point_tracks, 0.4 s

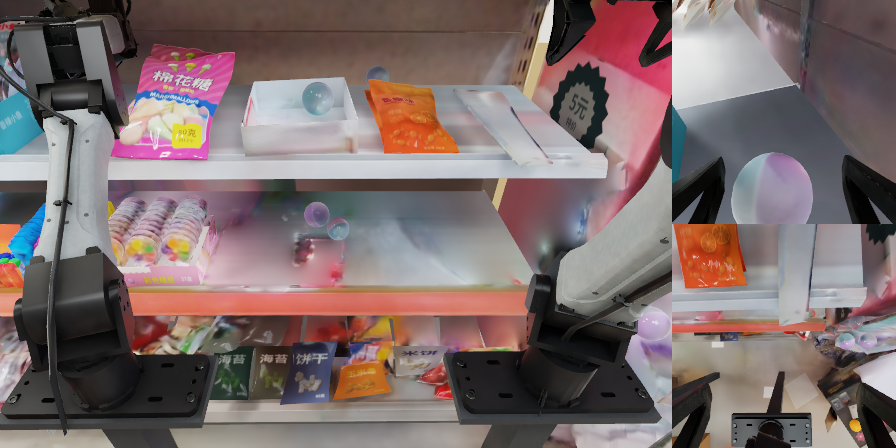R 278 -180 418, -2 42 91, 100 2 2, 98. L -561 -326 817, -90 4 43, 34 -57 75, 80. Camera 598, 1 -80 -60
0: (699.3, -74.7, 0.309)
1: (546.1, 49.8, 0.417)
2: (658.0, 52.8, 0.419)
10: (98.7, 51.0, 0.765)
11: (80.7, 58.0, 0.854)
12: (39.1, 71.3, 0.780)

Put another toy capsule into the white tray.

0: (699.4, -74.8, 0.309)
1: (546.1, 49.7, 0.417)
2: (658.0, 52.6, 0.419)
10: (100.0, 67.3, 0.782)
11: (80.2, 75.1, 0.868)
12: (42.2, 87.9, 0.796)
